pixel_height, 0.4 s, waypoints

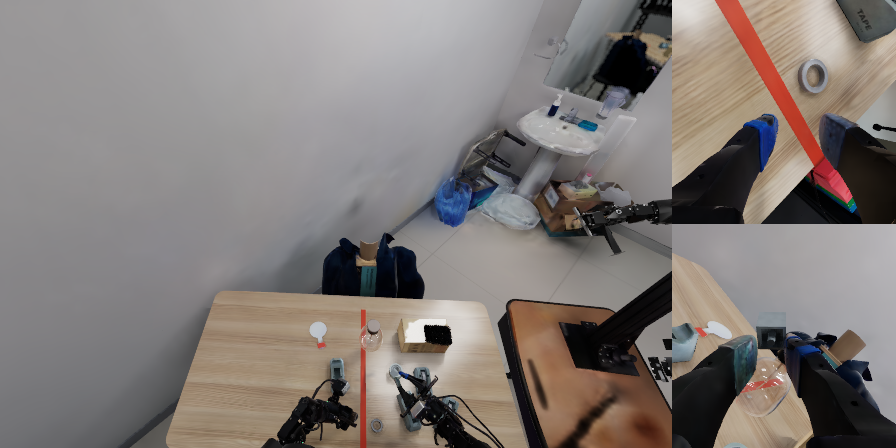R 192 1079 350, -71 -18 68, 63 -59 50, 17. L 46 1190 269, 65 75 12, 69 -51 -51, 27. Camera 1278, 0 73 69, 100 1 0

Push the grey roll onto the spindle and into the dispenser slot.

R398376199500500500486 L313417087552520516501
